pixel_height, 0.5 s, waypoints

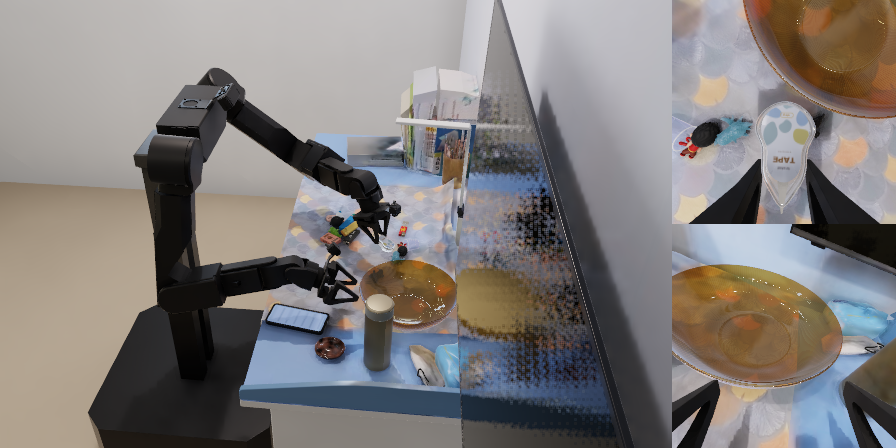R 46 1116 1323, 94 33 -9, 0 -27 -96, 99. L 126 1096 1531, 29 92 -26, -65 -1 -76, 33. Camera 1217, 0 56 83, 100 0 0

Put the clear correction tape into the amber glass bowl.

R353289101 L391264110496510493467
